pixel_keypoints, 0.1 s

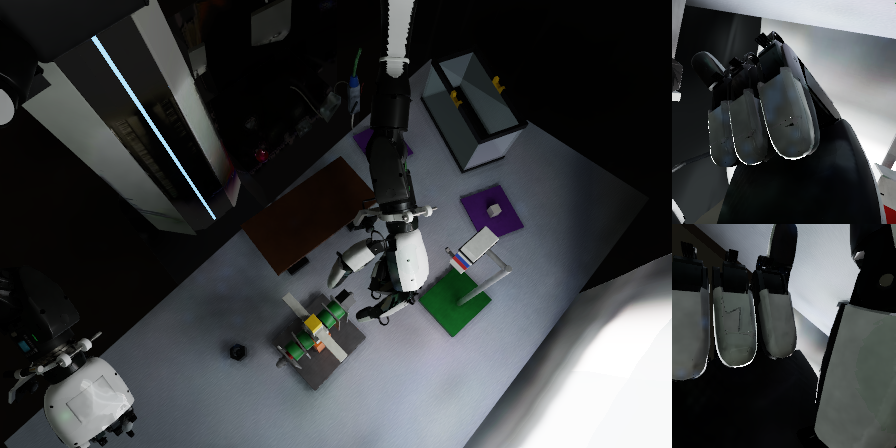R -364 289 669, 8 30 95, -62 -73 28, 46, tips 39 103 69, 40 33 75, 23 74 8, 39 72 -5, 53 72 -17. L 22 118 691, -74 66 -17, 65 75 8, 52, tips 28 -111 74, 30 -33 77, 19 -74 9, 32 -73 -5, 47 -73 -20. Camera 857, 0 -36 -93

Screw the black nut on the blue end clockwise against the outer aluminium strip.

R215791500280804499259747501t500500500i500501500 L566536498529637498498582496t500501500i500499500
